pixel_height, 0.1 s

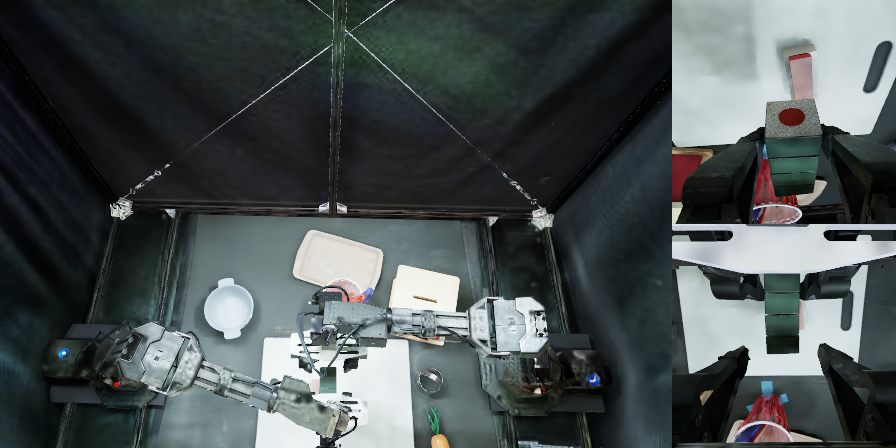R 8 1044 180, -1 98 -20, -100 -1 1, 63. L 9 1090 119, -2 98 21, -100 -2 0, 37. Camera 1225, 2 90 44, 100 -2 0

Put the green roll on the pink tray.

R328375166500500500500 L328401135500500500494
